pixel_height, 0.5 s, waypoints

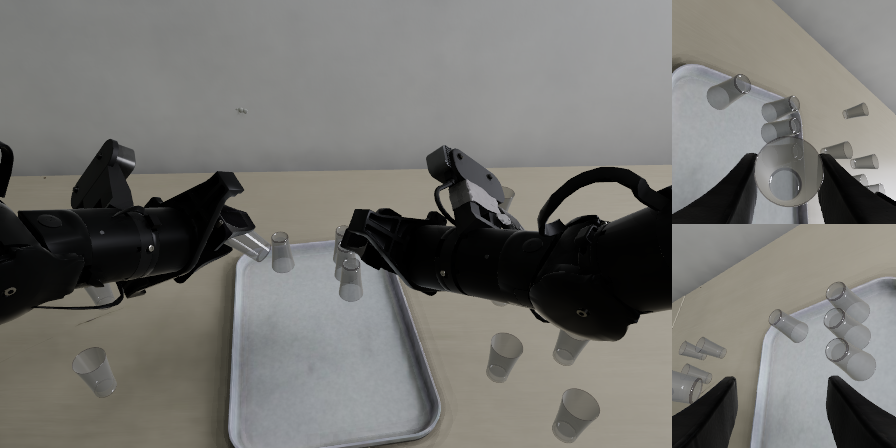R 33 323 361, -59 47 65, 72 67 17, 50. L -115 299 361, 47 52 72, 70 -71 5, 32. Camera 462, -1 63 78, 100 2 0

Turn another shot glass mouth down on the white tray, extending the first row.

R351249149478512544501 L263242159489492459496
